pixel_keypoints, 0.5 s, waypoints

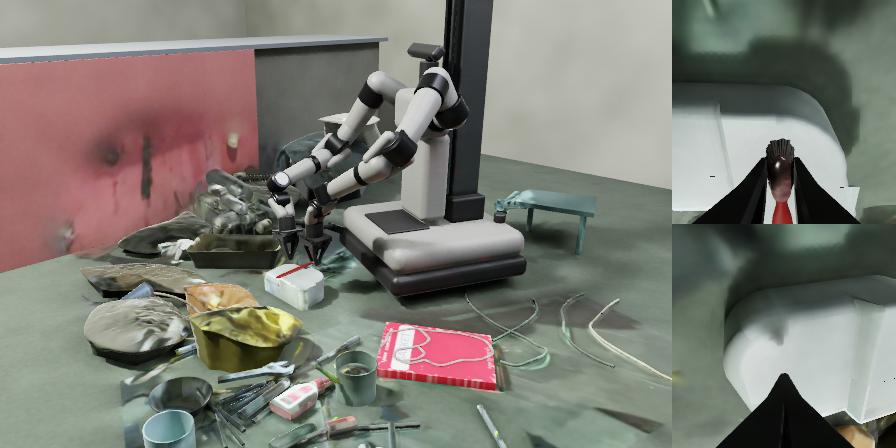R -152 108 1986, 10 99 10, 56 3 -83, 0. L -66 119 1900, 2 94 35, 65 26 -72, 16. Camera 876, 0 -94 -34

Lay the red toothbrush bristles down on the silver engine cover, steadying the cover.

R451496500453549500456550500 L478506501482560505478557498
